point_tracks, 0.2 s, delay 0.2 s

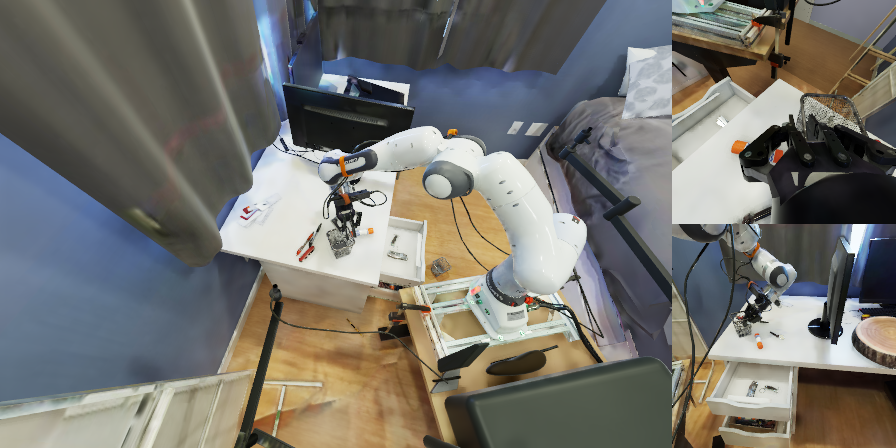R 61 49 1109, 23 96 15, -92 26 -30, 31. Camera 1046, 0 -55 -84
0: (344.2, 207.8, 1.091)
1: (356.2, 234.1, 1.117)
2: (345.2, 237.5, 1.101)

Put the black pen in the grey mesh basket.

0: (344.1, 206.3, 1.085)
1: (356.2, 232.7, 1.112)
2: (345.4, 236.1, 1.098)
